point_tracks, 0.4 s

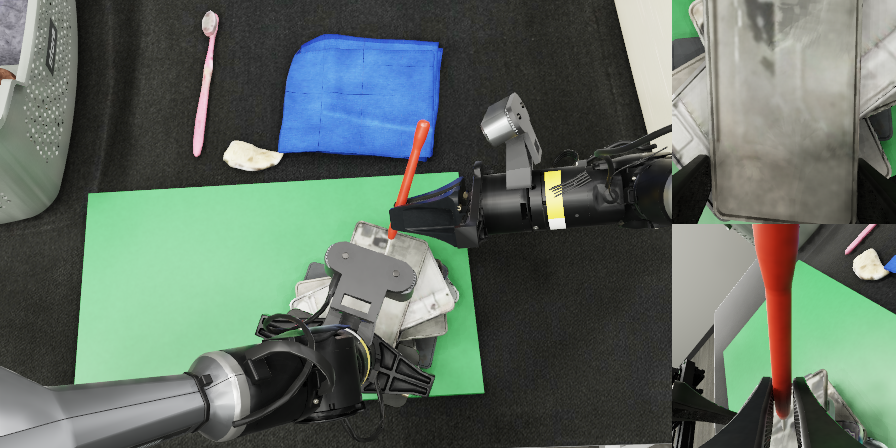R 68 -12 818, -95 9 31, 26 -35 90, 11. L 17 121 817, 13 7 99, 93 32 -15, 76. Camera 854, -3 -39 -92
0: (529.8, 199.8, 0.781)
1: (402.2, 217.0, 0.804)
2: (408.0, 206.3, 0.832)
10: (337.8, 358.5, 0.698)
11: (400.0, 364.4, 0.810)
12: (308.4, 330.6, 0.824)

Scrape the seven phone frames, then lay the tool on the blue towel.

0: (533.3, 189.4, 0.772)
1: (405.8, 206.4, 0.802)
2: (410.0, 199.7, 0.820)
10: (339.5, 359.5, 0.697)
11: (411.7, 369.0, 0.807)
12: (301.4, 328.2, 0.824)
